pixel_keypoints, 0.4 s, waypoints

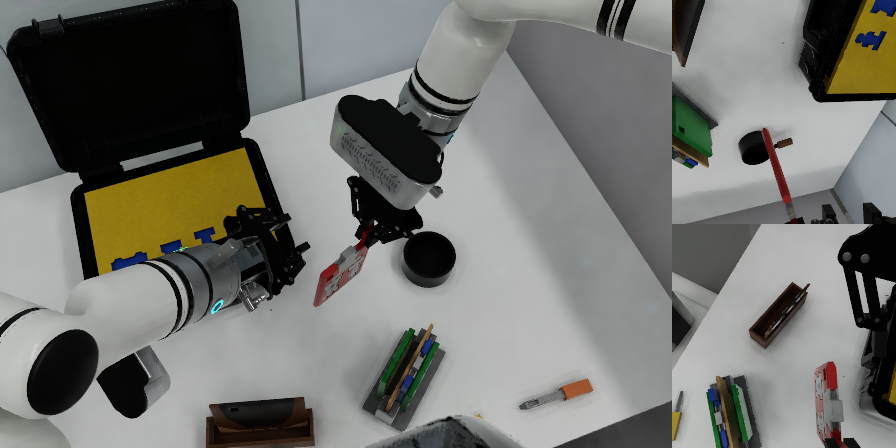R 36 11 670, -25 59 77, -69 -67 29, 7. L -50 14 626, 41 -20 89, -56 -82 8, 29. Camera 841, 0 -48 -88

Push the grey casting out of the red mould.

R569407500539524502526505499 L412607505471539502500583488
